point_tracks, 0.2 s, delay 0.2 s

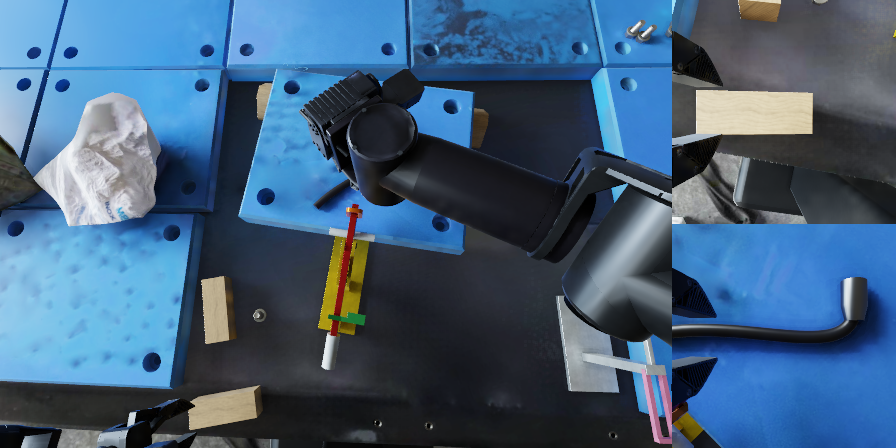R 28 -99 675, 7 22 97, 57 79 -22, 36. L -285 378 646, 27 19 94, 18 95 -24, 44. Camera 764, -4 -24 -97
0: (348.4, 147.8, 0.558)
1: (342.1, 163.8, 0.681)
2: (358.6, 185.2, 0.669)
10: (134.2, 449.6, 0.533)
11: (187.9, 440.7, 0.639)
12: (185.6, 403.9, 0.654)

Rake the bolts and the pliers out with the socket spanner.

0: (350.3, 155.1, 0.584)
1: (341.9, 166.5, 0.707)
2: (357.7, 187.7, 0.698)
10: (133.9, 449.2, 0.534)
11: (188.0, 451.2, 0.635)
12: (184.9, 393.9, 0.659)
